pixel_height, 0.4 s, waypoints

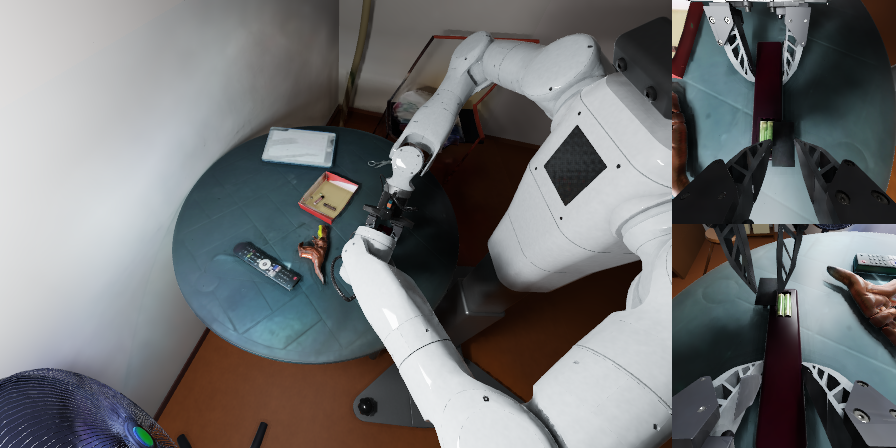R 126 740 443, -27 80 -53, -89 -1 45, 47. L 98 710 332, 17 93 33, 89 0 -45, 27. Camera 753, 0 82 57, 100 0 0

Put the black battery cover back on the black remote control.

R379242012500500500490 L366267040501498500489
